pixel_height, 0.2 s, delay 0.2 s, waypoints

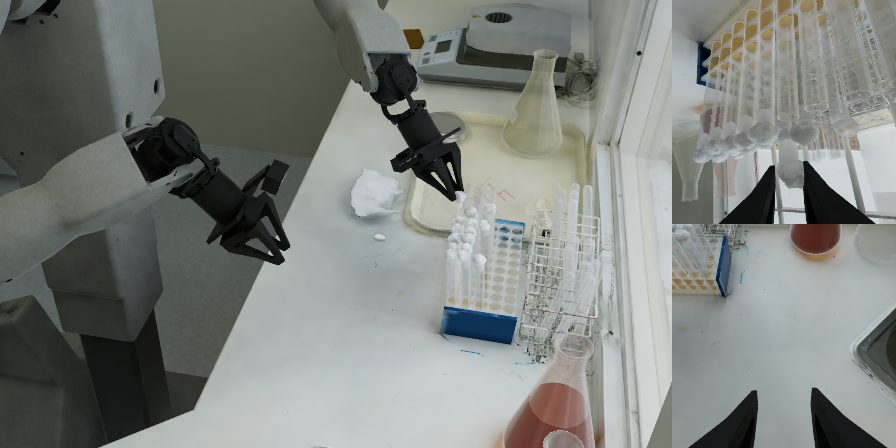R -81 751 929, 70 70 -16, -22 0 -98, 33. L 197 801 1145, 50 69 -52, 78 -11 62, 17. Base. Camera 994, 0 60 80, 100 0 0

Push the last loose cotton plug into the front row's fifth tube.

R279250244500500500501 L456197185500500500494 B500500500
